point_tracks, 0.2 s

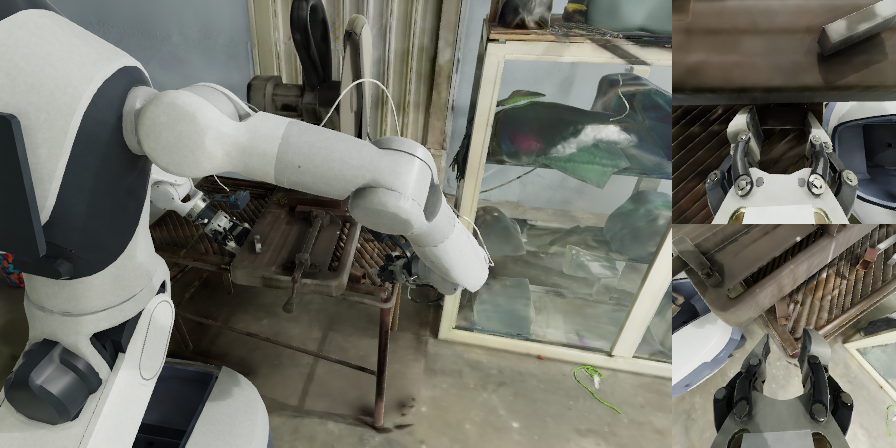R 107 108 1061, -53 9 84, 78 -35 52, 39. L -253 57 1235, 75 62 23, -19 54 -82, 60. Camera 749, -1 -84 -55
0: (415.2, 269.2, 0.959)
1: (371.8, 274.5, 1.045)
2: (389.8, 264.5, 1.076)
10: (209.3, 217.7, 1.207)
11: (239.2, 253.4, 1.202)
12: (249.7, 236.6, 1.268)

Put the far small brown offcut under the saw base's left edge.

0: (415.1, 269.3, 0.959)
1: (371.7, 274.6, 1.045)
2: (390.0, 264.4, 1.076)
10: (208.9, 218.7, 1.207)
11: (241.5, 250.0, 1.219)
12: (246.7, 241.7, 1.251)
